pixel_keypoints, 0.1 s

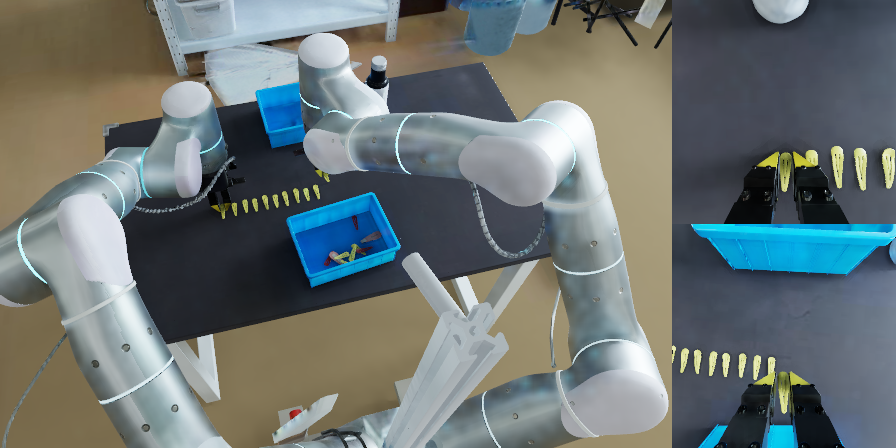R -30 -135 1285, -2 53 85, 95 -26 19, 12. L -292 -47 1306, 0 54 84, 98 -17 11, 12. Camera 1091, 0 -53 -85

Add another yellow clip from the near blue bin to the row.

R489392535485438534494436531 L377430500391471500382474500
